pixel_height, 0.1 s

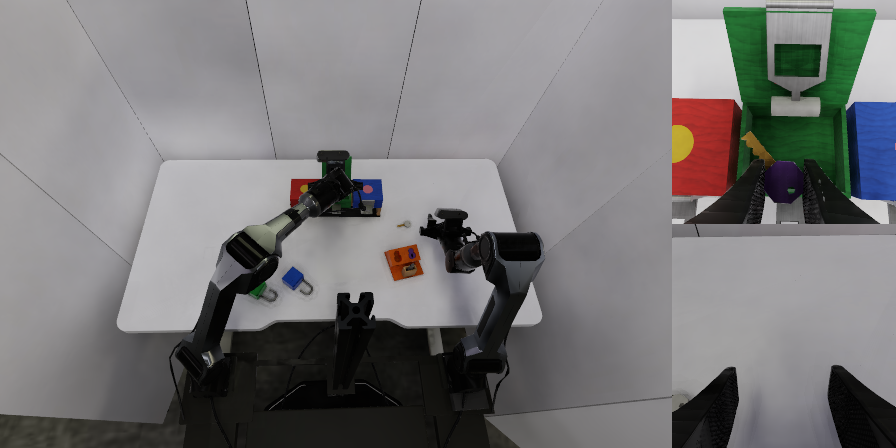R 333 936 568, 0 48 88, 100 0 0, 52. L 13 833 608, -2 82 57, 100 1 1, 21. Camera 1003, 2 86 50, 100 -2 0

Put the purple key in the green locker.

R439218067500500500501 L336188159499501499479
